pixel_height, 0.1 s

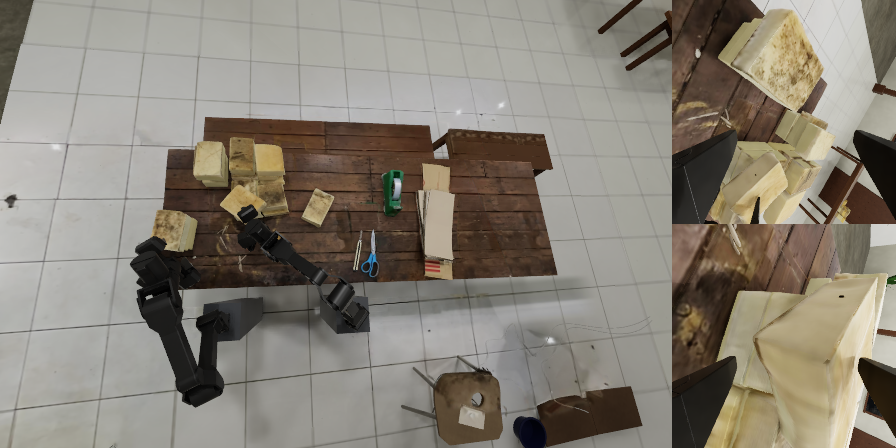R -183 1018 272, -52 56 64, -35 -83 44, 86. L -377 880 118, -28 71 65, -48 -69 54, 86. Camera 1135, 14 96 24, 99 -15 0

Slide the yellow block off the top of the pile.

R250219115498499497499 L173250255500500500500
